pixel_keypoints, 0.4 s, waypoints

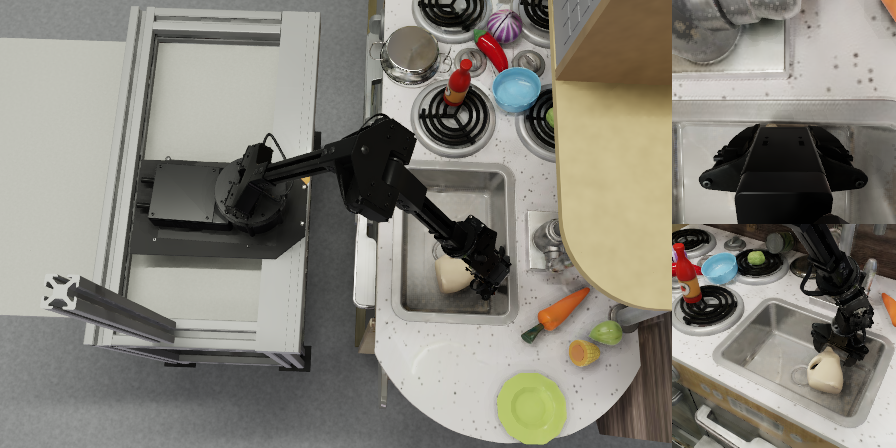R 240 72 1009, 27 14 95, -4 99 -13, 48. Camera 1019, 0 -27 -96

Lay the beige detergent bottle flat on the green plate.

R648555501649535501649594502
